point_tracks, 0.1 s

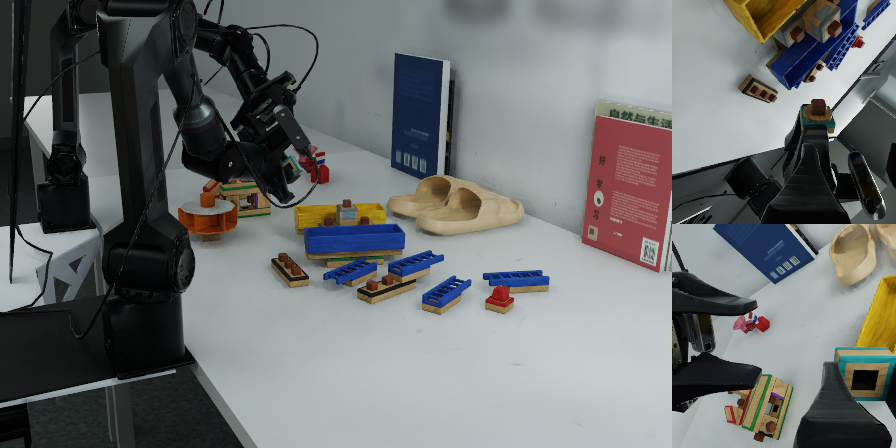R -81 -92 1279, 43 3 90, 52 80 -28, 31. L -100 -161 1328, 42 77 -48, 73 -60 -32, 49. Camera 451, 1 -95 -30
0: (249.4, 160.9, 1.171)
1: (280.0, 156.9, 1.286)
2: (295.4, 180.8, 1.272)
10: (253.0, 83.4, 1.386)
11: (292.4, 118.1, 1.317)
12: (264.1, 143.4, 1.339)

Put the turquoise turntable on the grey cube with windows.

0: (250.3, 167.0, 1.173)
1: (285.2, 167.7, 1.284)
2: (291.5, 177.0, 1.278)
10: (253.0, 83.4, 1.386)
11: (292.3, 118.2, 1.317)
12: (264.2, 143.3, 1.339)
